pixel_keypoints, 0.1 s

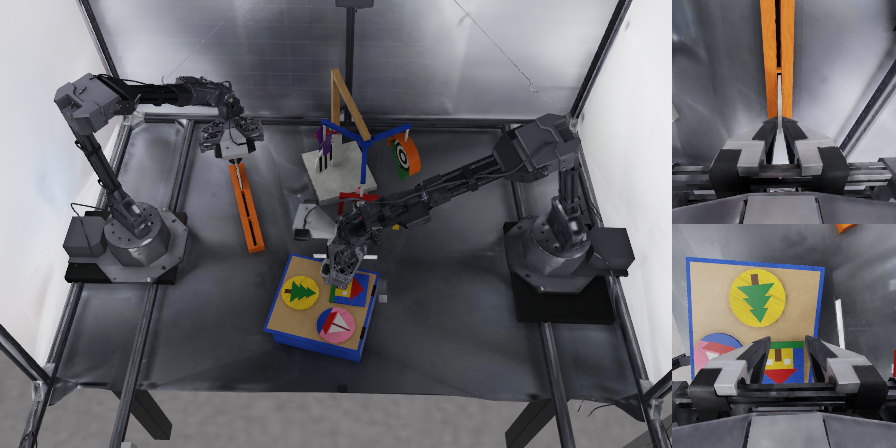R -16 87 1245, -37 47 80, 16 -82 55, 40. L -244 -155 1475, 0 59 81, -96 21 -16, 3. Camera 1206, 0 -57 -82

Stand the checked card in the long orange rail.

R515524500490584498495543501 L393361502397413503403412502
